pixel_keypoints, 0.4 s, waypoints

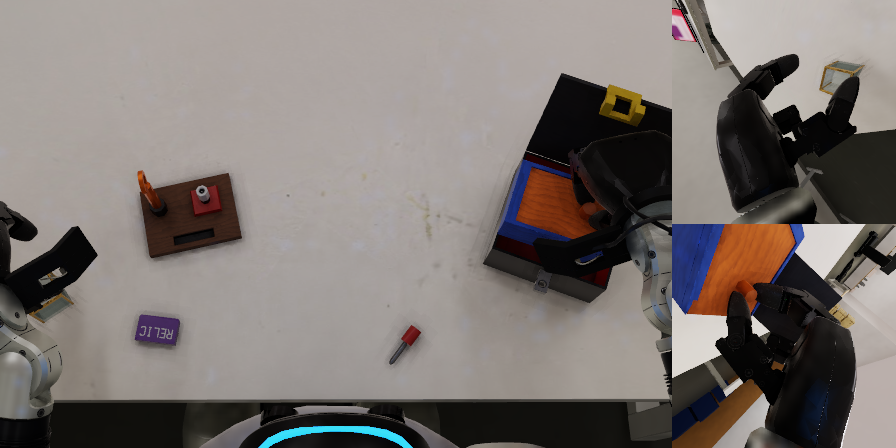R 271 -18 803, 15 29 94, -35 -88 33, 11, tips 6 76 129, 5 95 124, -40 44 61. L -317 40 824, 28 15 95, 47 84 -27, 58, tips -6 -52 133, -7 -119 135, -41 -42 56. Camera 874, -1 -34 -94

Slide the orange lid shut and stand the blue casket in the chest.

R784411500766486502758461498t500500500i500500500 L126564510205623512176541509t500500500i500500500
